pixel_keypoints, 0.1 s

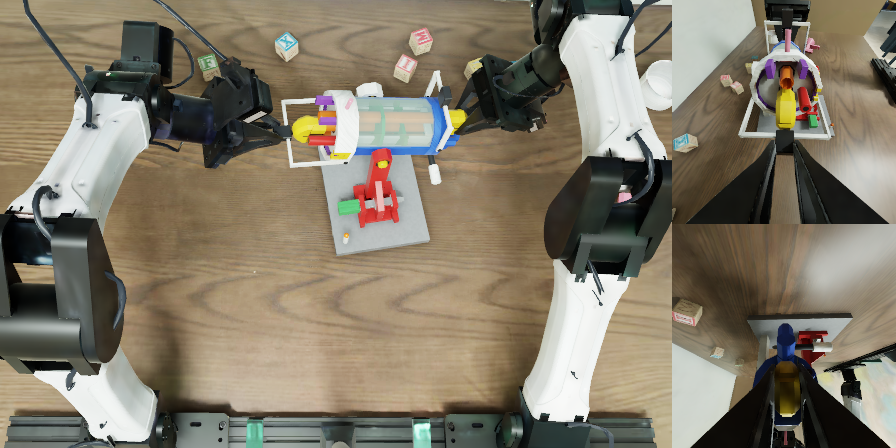R 184 -149 822, -58 34 74, 16 94 -31, 22. L -87 -125 763, 83 4 56, 17 93 -32, 20. Camera 856, 4 -31 -95

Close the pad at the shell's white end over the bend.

R693283500623340496627358504 L352341493441377491437343489
